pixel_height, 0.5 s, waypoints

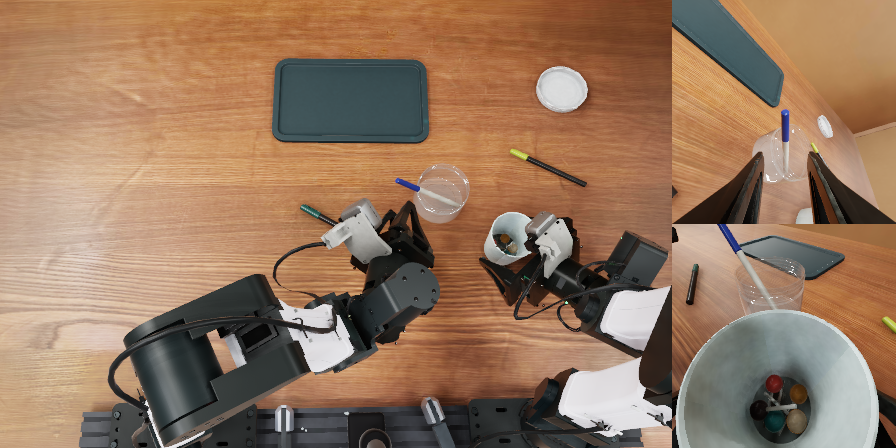R 263 842 257, -60 46 65, 74 1 67, 93. L 93 776 281, 23 30 93, 66 -75 8, 34. Camera 881, 0 95 32, 100 0 0

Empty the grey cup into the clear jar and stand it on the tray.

R509242040501500500496 L402213107500500500501
